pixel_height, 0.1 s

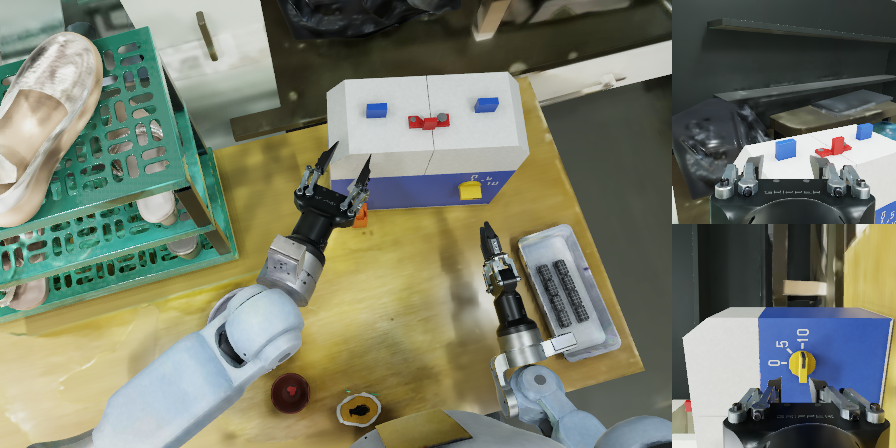R 272 1028 281, -22 0 97, 0 100 0, 30. L 24 812 341, 39 22 89, 92 -1 -40, 52. Camera 1178, 0 96 27, 100 0 0

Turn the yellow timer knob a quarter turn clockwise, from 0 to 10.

done
